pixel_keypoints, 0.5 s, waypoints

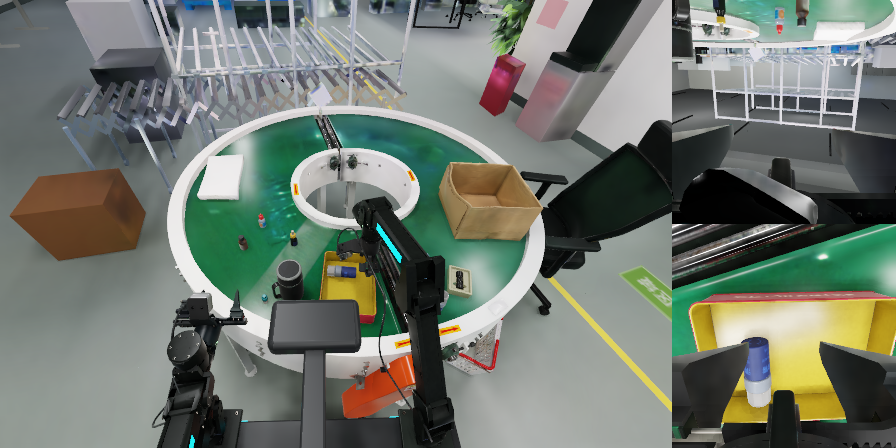R 103 137 925, 0 72 69, -8 69 -72, 61. L -301 182 744, -2 -68 73, -100 0 -3, 82. Camera 870, 3 -69 -72

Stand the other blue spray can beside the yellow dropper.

R500536549507545554505581565 L370672500364605500405605500
